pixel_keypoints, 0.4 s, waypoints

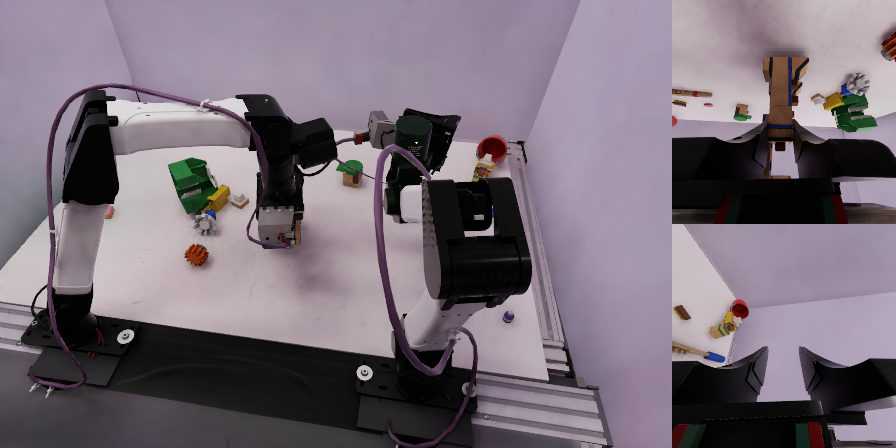R 217 -182 848, 38 -65 66, 12 -67 -73, 50. L -107 -49 877, -3 52 85, -100 3 -6, 31. Camera 727, 0 -70 -71

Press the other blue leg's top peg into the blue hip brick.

R596412501605381498615340503 L440404497435462498455461498
